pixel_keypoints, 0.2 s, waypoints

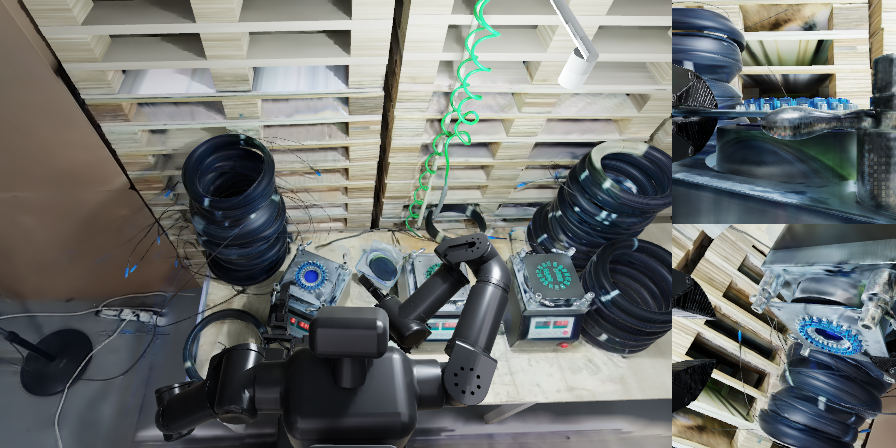R 93 180 1252, -48 -50 72, -50 -52 -70, 35. L -170 217 1367, 7 -82 56, 0 56 83, 4. Camera 1518, 0 -57 -82

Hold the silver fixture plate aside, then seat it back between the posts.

R551622500534592502525579497 L446645500451597498450594505
